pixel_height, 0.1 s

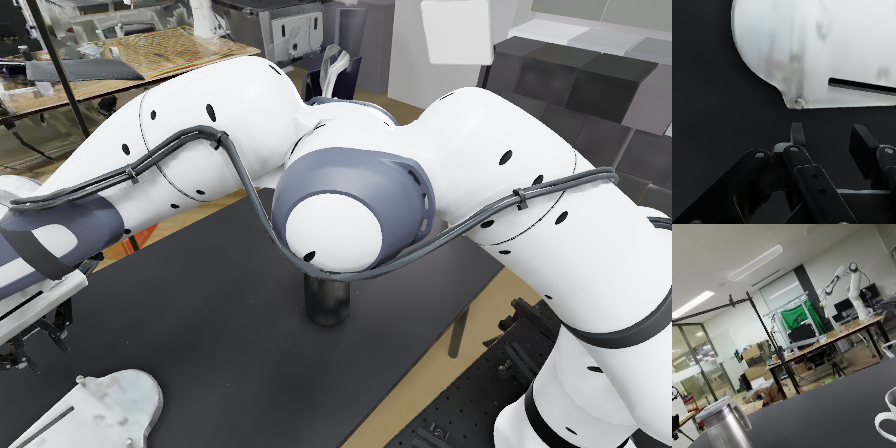R -452 553 352, 2 100 0, -53 1 -85, 40. Camera 687, 0 63 77, 100 0 0

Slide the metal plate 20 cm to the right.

R071370073499499502501
